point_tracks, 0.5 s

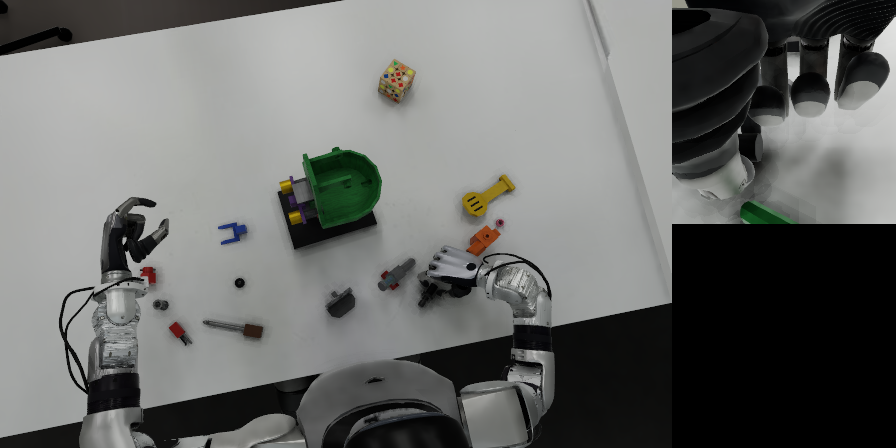R 190 127 851, -23 55 80, 81 57 -15, 18, tips -7 -82 131, -9 -113 131, 2 -77 89, 16 -82 84, 33 -86 75. L -279 -15 682, 65 -51 56, -63 -78 2, 26, tips -6 77 134, -7 116 132, 3 80 84, 18 83 80, 32 84 73. Camera 864, 0 -24 -97
0: (461.2, 259.3, 0.754)
1: (424.5, 282.9, 0.854)
2: (440.9, 294.4, 0.848)
3: (-0.007, -0.082, 0.131)
4: (-0.009, -0.113, 0.131)
5: (0.002, -0.077, 0.089)
6: (0.016, -0.082, 0.084)
7: (0.033, -0.086, 0.075)
10: (84.0, 257.2, 0.615)
11: (149.4, 203.4, 0.683)
12: (167.7, 226.2, 0.682)
13: (-0.006, 0.077, 0.134)
14: (-0.007, 0.116, 0.132)
15: (0.003, 0.080, 0.084)
16: (0.018, 0.083, 0.080)
17: (0.032, 0.084, 0.073)

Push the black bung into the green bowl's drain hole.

0: (459.9, 259.4, 0.754)
1: (427.2, 285.9, 0.852)
2: (435.9, 291.9, 0.849)
3: (-0.007, -0.084, 0.130)
4: (-0.009, -0.112, 0.130)
10: (84.0, 257.2, 0.615)
11: (148.5, 202.2, 0.683)
12: (168.5, 227.3, 0.682)
13: (-0.006, 0.077, 0.133)
